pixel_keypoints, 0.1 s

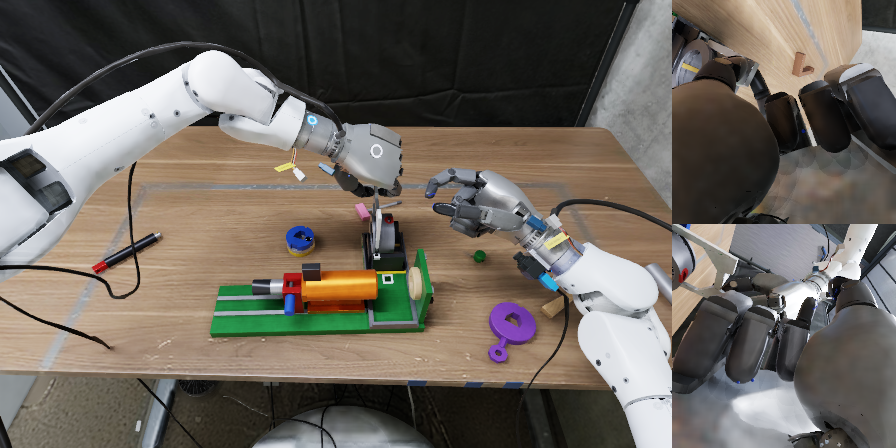R 141 -34 546, -97 14 -21, 25 63 -73, 19, tips -54 -150 226, -52 -176 224, -27 -140 130, -8 -146 122, 9 -152 116. L 74 -55 699, 12 19 97, 99 -14 -10, 3, tips -53 164 213, -54 177 214, -28 152 127, -8 158 118, 9 162 111. Camera 642, -2 -67 -74

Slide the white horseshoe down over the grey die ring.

R671449500591452503605478497i500500500 L539430509545458507536461507t500499500i500500500m500500500r500500500
